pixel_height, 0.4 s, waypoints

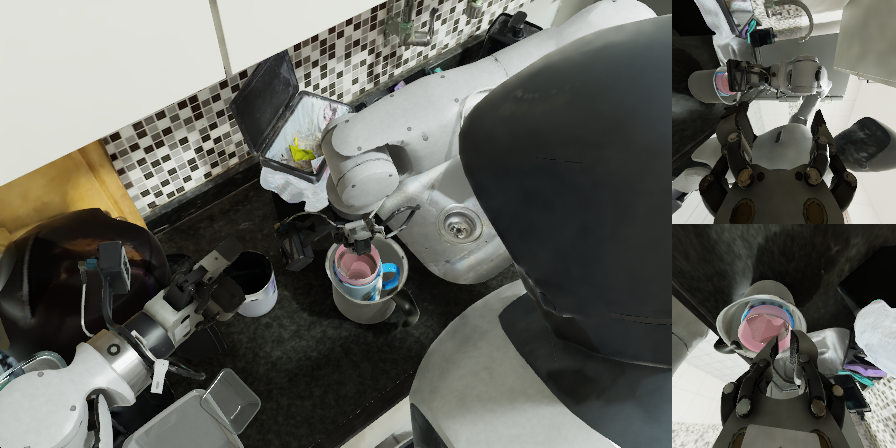R 28 807 443, 0 100 4, -34 -4 94, 15. L -123 595 299, 62 15 77, 17 -98 5, 81. Camera 1107, 0 86 51, 100 0 0

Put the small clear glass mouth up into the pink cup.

R355226360500500500523 L232265512500500500502
